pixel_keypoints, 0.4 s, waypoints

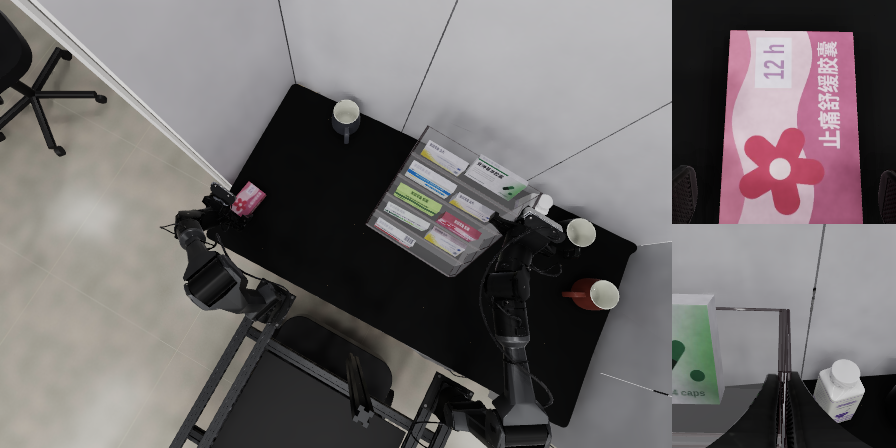R 430 -25 767, 50 -68 54, 84 54 -10, 2. L -304 -49 1060, 32 -24 92, 79 60 -12, 90. Camera 1065, 0 -17 -98

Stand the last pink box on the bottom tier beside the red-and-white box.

R680541500688480500694486500 L379490513413488514395467510
